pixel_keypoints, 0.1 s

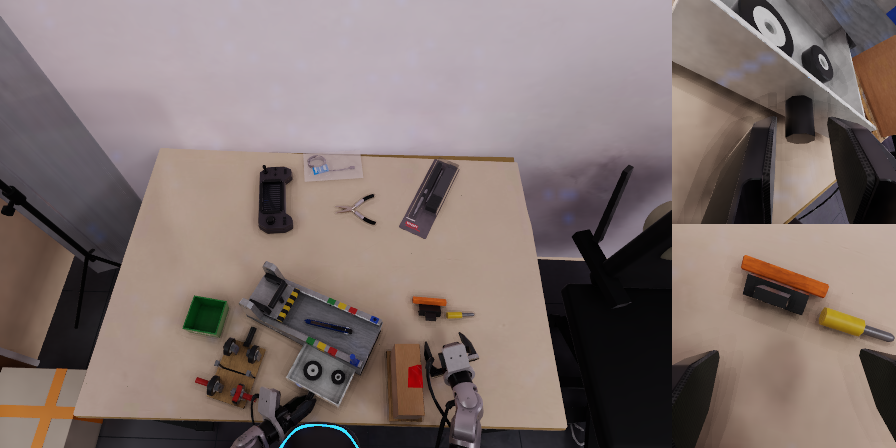R 266 288 1048, -13 -59 80, 96 -28 -5, 82. L -66 414 996, 72 -36 60, 61 -7 -79, 30. Camera 1099, -1 -48 -88

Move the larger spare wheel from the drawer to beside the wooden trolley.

L428815497478770494464760499
